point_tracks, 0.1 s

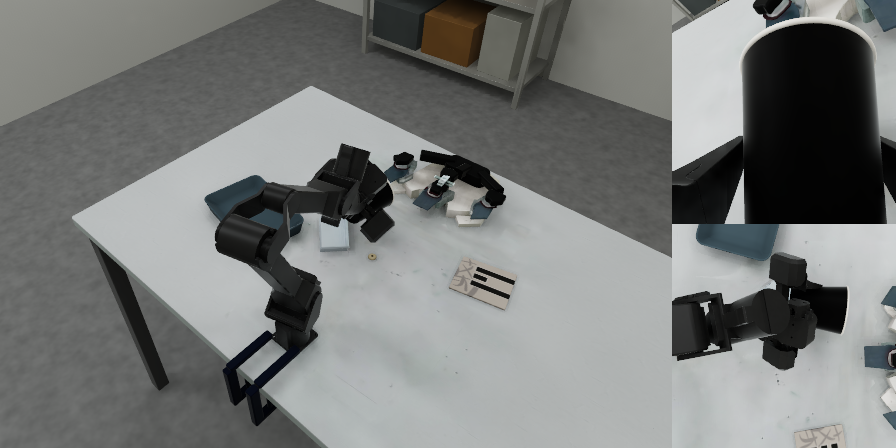R 56 -50 1194, 29 -4 96, 66 74 -16, 72. Camera 878, 0 -72 -69
0: (347.2, 200.7, 1.079)
1: (347.9, 185.1, 1.201)
2: (376.3, 216.3, 1.186)

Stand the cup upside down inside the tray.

0: (341.3, 195.4, 1.081)
1: (341.8, 178.6, 1.202)
2: (363.7, 212.6, 1.195)
